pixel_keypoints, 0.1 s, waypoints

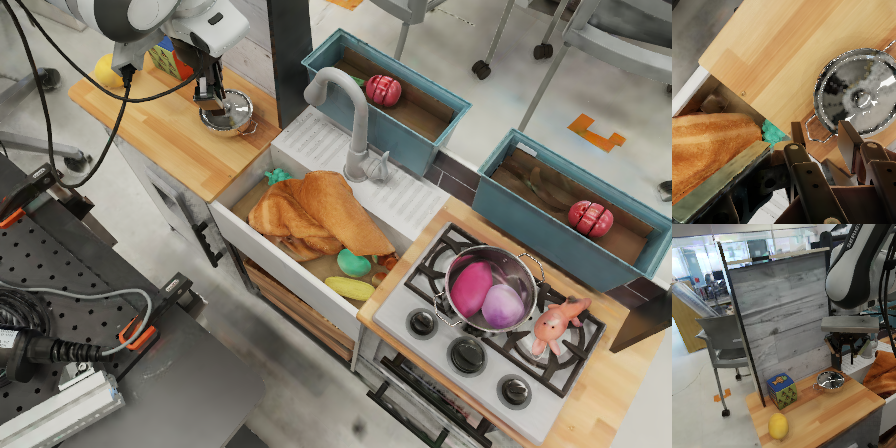R -195 -203 823, 0 44 90, -8 -89 44, 31. Camera 766, 0 -44 -90

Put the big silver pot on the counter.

R382268395400371410397336409
